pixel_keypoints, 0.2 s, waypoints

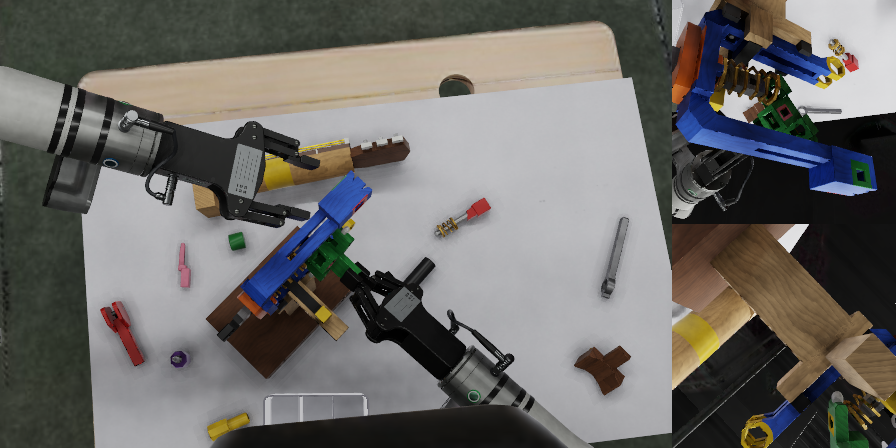R 21 57 805, -74 -65 18, -53 39 -75, 9. L -36 -34 704, 88 24 41, 17 -96 20, 44. Camera 1018, 0 -19 -98

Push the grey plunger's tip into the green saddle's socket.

R600686501520567497510580505 L338393501467395502455498500
